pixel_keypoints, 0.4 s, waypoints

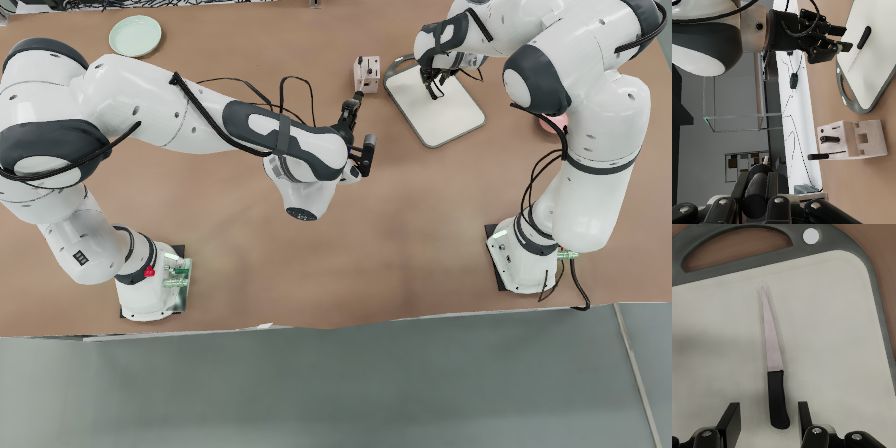R 319 -456 1234, -3 22 98, 96 -27 9, 45. L 51 -305 956, 35 -82 46, -5 47 88, 16. Camera 1078, 0 -33 -94

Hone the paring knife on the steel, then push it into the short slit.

R607268535583305530607295532 L504370500520324493521314507
